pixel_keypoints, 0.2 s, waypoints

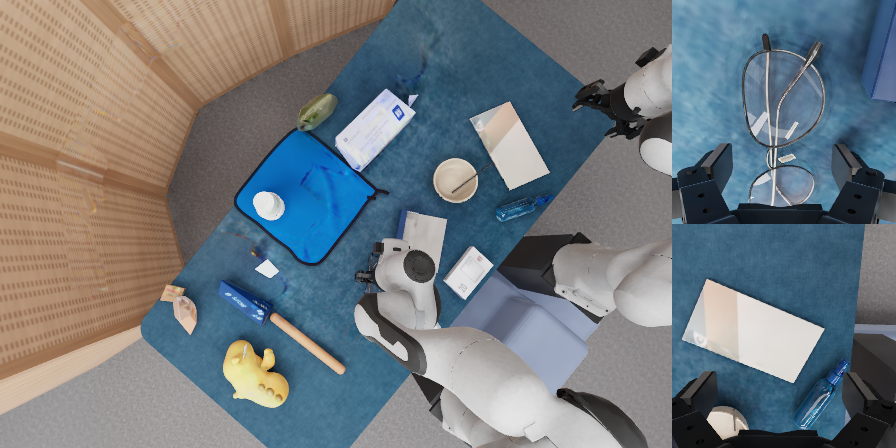R 573 -232 897, 0 6 100, 77 64 -3, 85. L 107 159 1138, -19 22 96, 98 12 17, 66. Camera 1167, 0 -5 -100

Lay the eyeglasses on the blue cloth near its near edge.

R794316500736322500774368500 L552578498554586499522581498
